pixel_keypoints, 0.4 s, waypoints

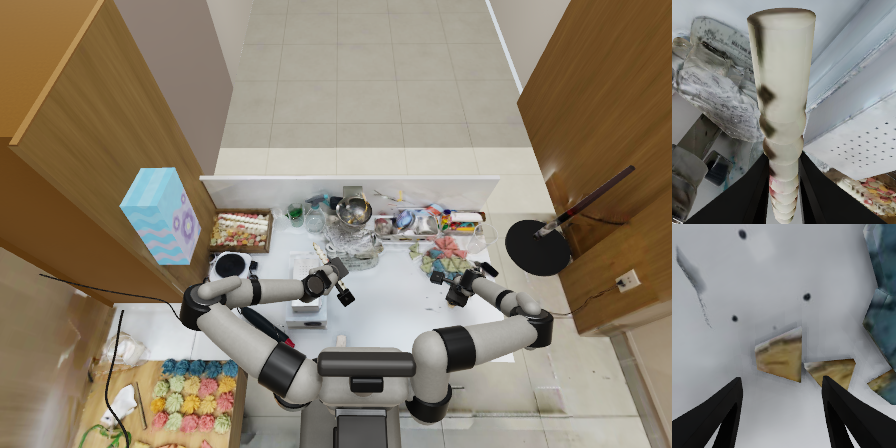R 437 271 1330, 0 51 86, 47 -76 45, 50. L -13 161 1201, 6 7 100, -82 57 1, 18. Camera 1346, -1 -50 -86

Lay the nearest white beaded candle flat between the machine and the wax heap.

R627592500614623498621595502 L532619518531615516538611514
